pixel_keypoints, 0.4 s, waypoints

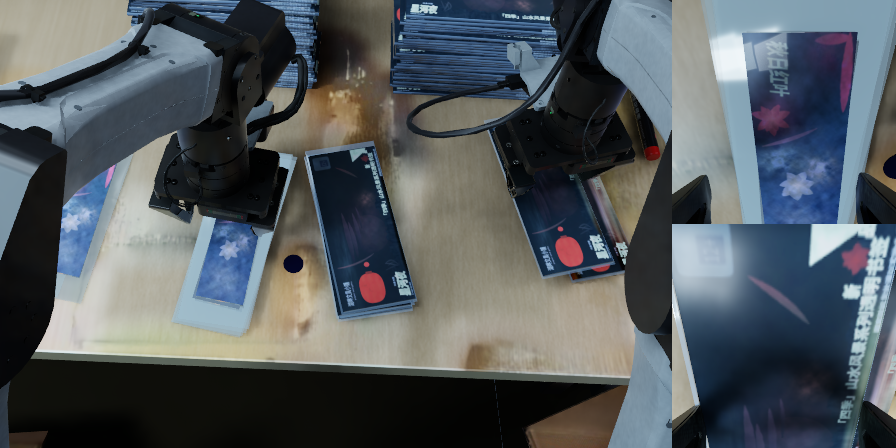R 222 -49 786, 1 46 89, 97 -22 10, 75. L -112 -7 752, -7 46 88, 98 19 -2, 70. Camera 714, 5 -46 -89

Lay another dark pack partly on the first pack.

R742343522674453521752425519 L388412518441518514355495516
